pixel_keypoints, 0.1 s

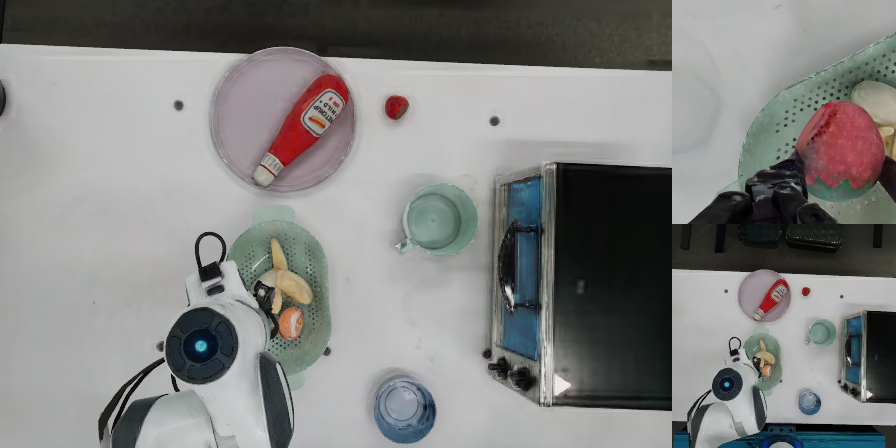R -126 164 904, -1 11 99, 39 -92 11, 46. Camera 1058, 3 -4 -100

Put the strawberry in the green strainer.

R414659526420662525427639520
